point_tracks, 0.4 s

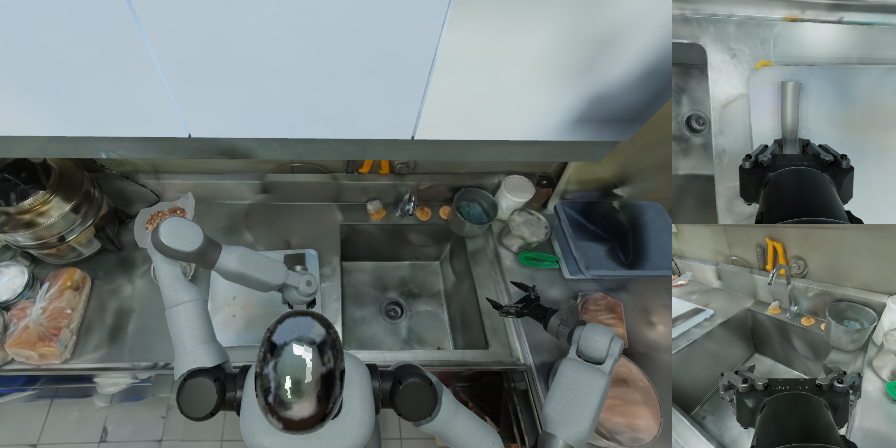R 506 204 1130, -45 -31 84, 85 -44 29, 102. L -116 299 1283, -3 42 91, -100 4 -5, 24. Camera 1279, 2 -52 -86
0: (532.8, 309.1, 1.029)
1: (483.8, 299.2, 1.112)
2: (512.0, 280.1, 1.148)
10: (301.4, 300.7, 1.174)
11: (297.1, 308.7, 1.282)
12: (309.6, 308.0, 1.284)

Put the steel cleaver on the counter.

10: (300.8, 299.1, 1.158)
11: (299.9, 307.2, 1.267)
12: (305.6, 306.9, 1.268)
